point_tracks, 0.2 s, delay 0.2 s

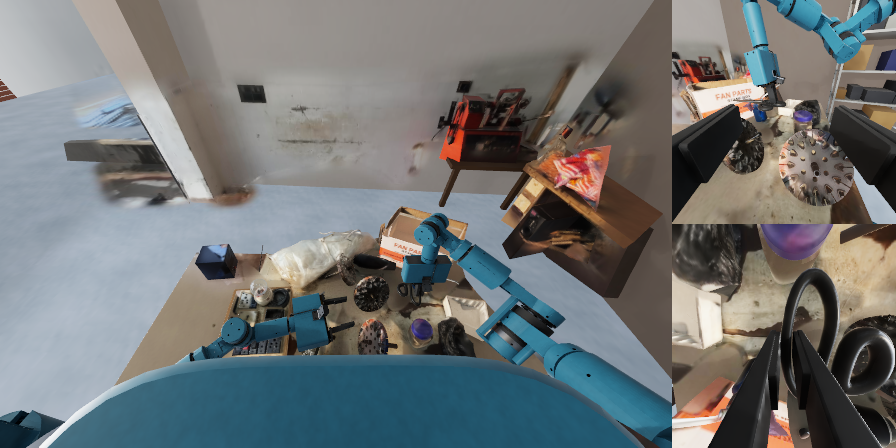R 302 245 791, 3 84 54, -100 1 3, 9. L 31 265 659, 97 -15 19, 24 68 -69, 71. Base. Camera 861, 0 -72 -70
0: (425.7, 267.3, 0.726)
1: (423.3, 291.5, 0.791)
2: (415.1, 291.6, 0.791)
10: (306.8, 321.1, 0.636)
11: (350.7, 327.0, 0.628)
12: (342.4, 298.0, 0.691)
base: (0.000, 0.000, 0.000)

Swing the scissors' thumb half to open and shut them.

0: (425.2, 270.7, 0.744)
1: (421.9, 294.1, 0.809)
2: (416.4, 294.1, 0.809)
10: (306.9, 321.2, 0.637)
11: (350.8, 327.0, 0.628)
12: (342.4, 298.0, 0.691)
